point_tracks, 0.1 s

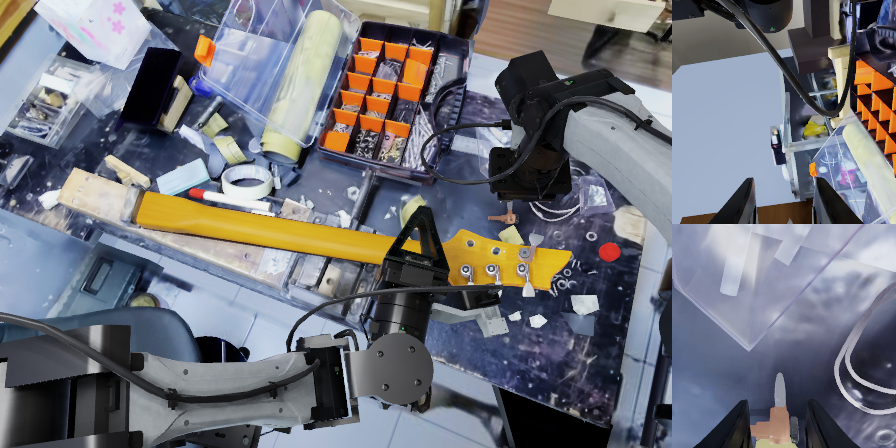R 270 -45 718, 10 32 94, 99 4 -12, 28. L 96 0 535, 25 -91 34, -5 34 94, 29. Camera 721, -10 -35 -93
0: (537.8, 158.4, 0.606)
1: (497.3, 193.8, 0.721)
2: (530.2, 194.8, 0.716)
10: (399.0, 328.0, 0.494)
11: (416.3, 230.9, 0.558)
12: (425.5, 216.1, 0.512)

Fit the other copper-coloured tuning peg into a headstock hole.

0: (534.9, 166.2, 0.620)
1: (495.9, 200.5, 0.736)
2: (527.9, 201.4, 0.730)
10: (399.1, 328.0, 0.494)
11: (416.2, 231.1, 0.558)
12: (425.7, 215.9, 0.511)
